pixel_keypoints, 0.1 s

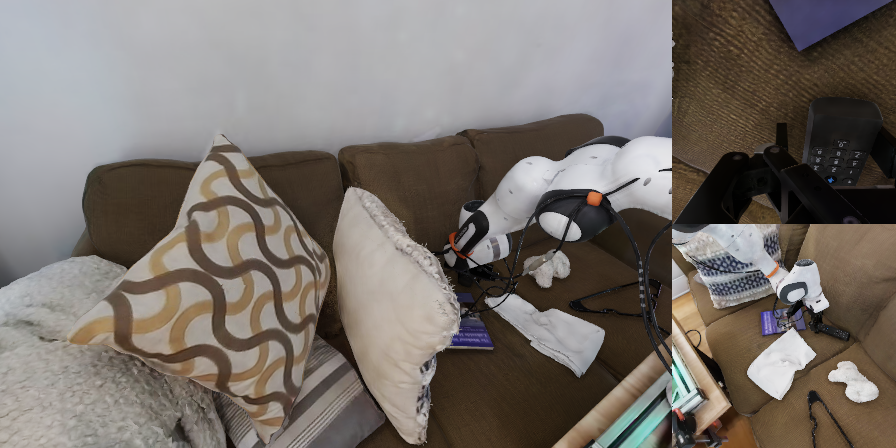R 465 194 1259, 19 72 67, -84 -24 49, 61. Camera 858, 6 -82 -57

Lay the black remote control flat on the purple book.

R635545510643584510622575506
